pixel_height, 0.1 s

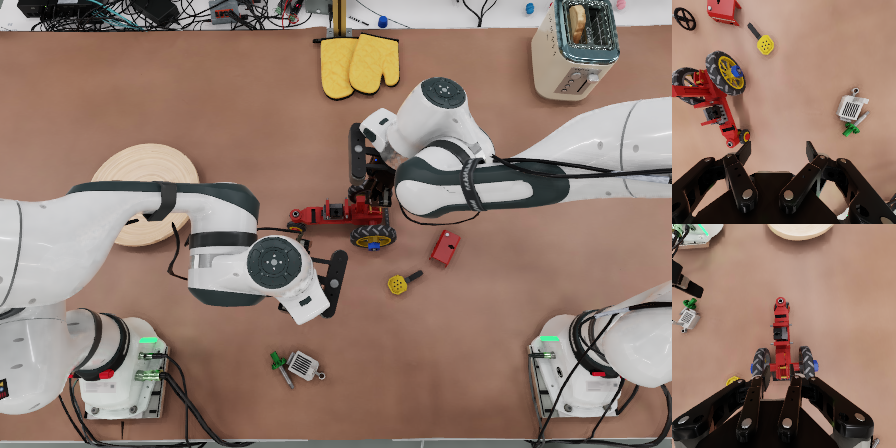R 66 860 401, -26 96 -2, -2 1 100, 36. L -89 871 209, 0 99 17, -24 17 -96, 88. Camera 1045, -1 93 36, 100 1 0

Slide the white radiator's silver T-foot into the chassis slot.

R370194185500500500501 L306292163501504509500
